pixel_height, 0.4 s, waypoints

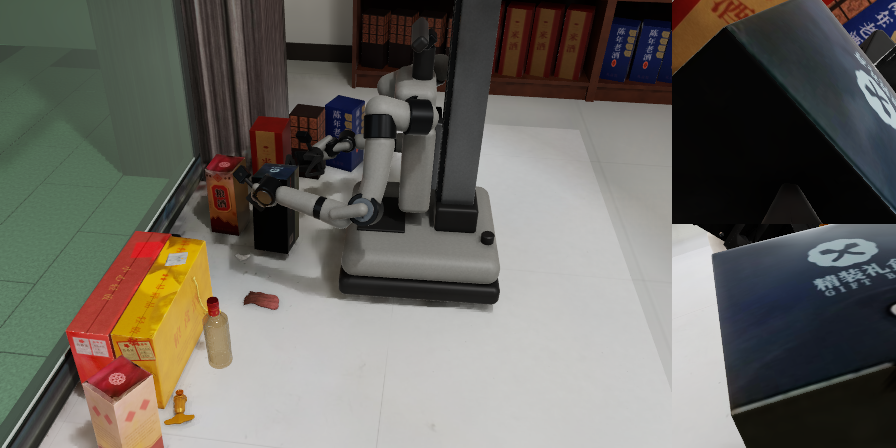R -132 1110 1923, -49 7 -87, -85 21 49, 90. L -215 1098 1814, 6 30 95, 67 -72 19, 0. Base. Camera 1379, 0 56 83, 100 0 0

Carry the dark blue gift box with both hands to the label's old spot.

R297181271500484501499 L273198282500485500500 B500500500
